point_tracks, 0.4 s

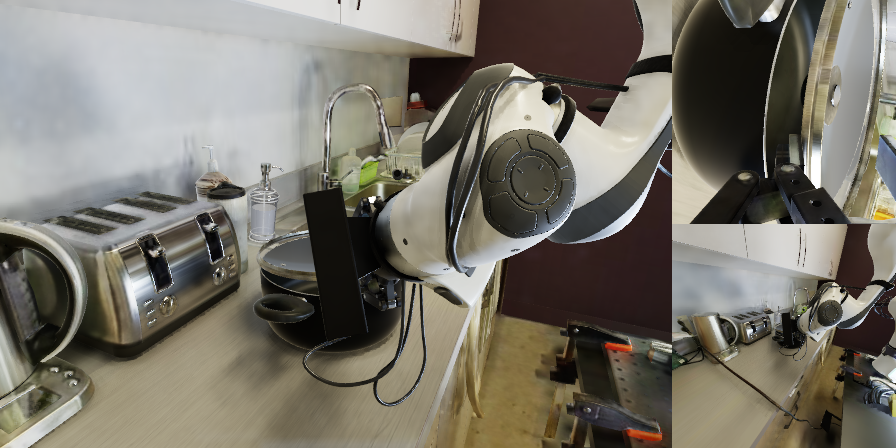R 31 53 592, -27 23 93, -16 -97 19, 46. Camera 396, 0 -94 -33
0: (391.4, 246.0, 0.480)
1: (362.0, 285.1, 0.586)
2: (353.8, 238.7, 0.599)

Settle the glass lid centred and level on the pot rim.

0: (393.1, 245.6, 0.482)
1: (363.5, 285.0, 0.587)
2: (355.3, 238.9, 0.600)
